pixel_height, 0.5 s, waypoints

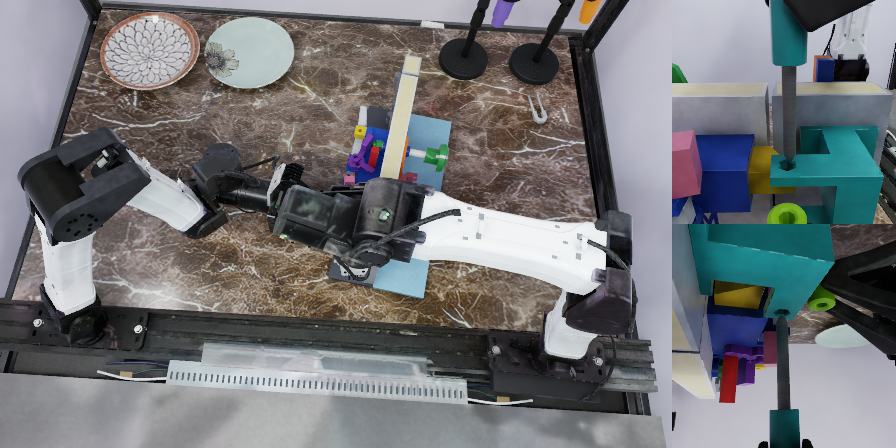R 34 685 337, -4 71 70, -100 0 -5, 12. L 2 782 352, 97 0 -23, -23 -1 -97, 15. Camera 926, 2 92 39, 100 -2 0

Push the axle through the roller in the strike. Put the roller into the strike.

R350194242500500500488 L332211145501499501485
